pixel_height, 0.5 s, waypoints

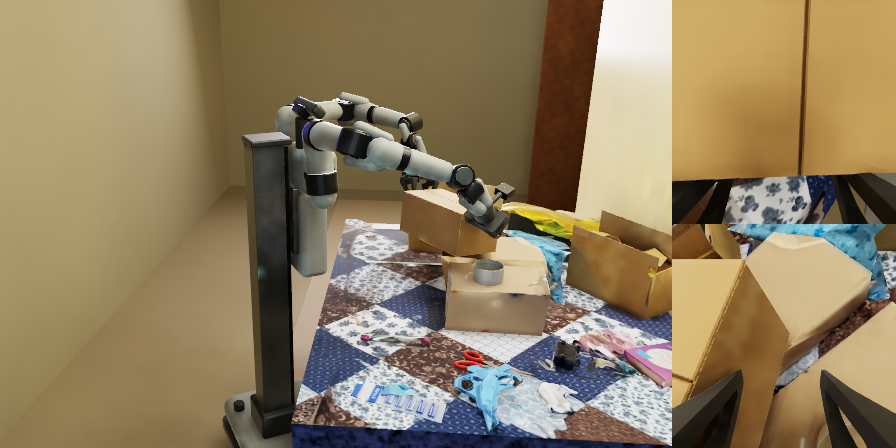R 438 642 1708, 34 72 61, 67 26 -69, 58. L 274 639 1983, 2 88 -48, -82 -26 -51, 70. Base. Camera 878, 0 34 94, 100 0 0

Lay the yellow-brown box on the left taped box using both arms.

R517222238500464500501 L425201236499466502500 B500500500
